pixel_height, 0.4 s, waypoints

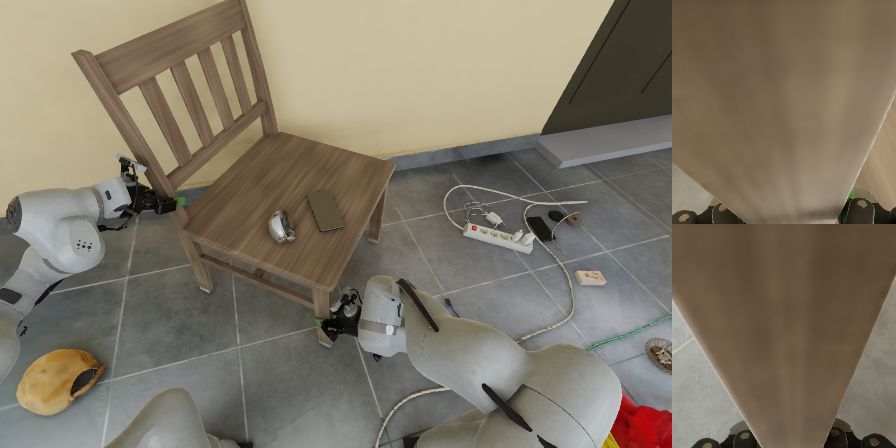R -20 953 466, -74 52 42, 51 1 86, 33. L -439 644 665, 45 53 72, 86 -3 -51, 57. Camera 1146, 2 75 66, 100 -2 0

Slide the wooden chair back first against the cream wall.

R310313203502502502467 L161189513504505500458
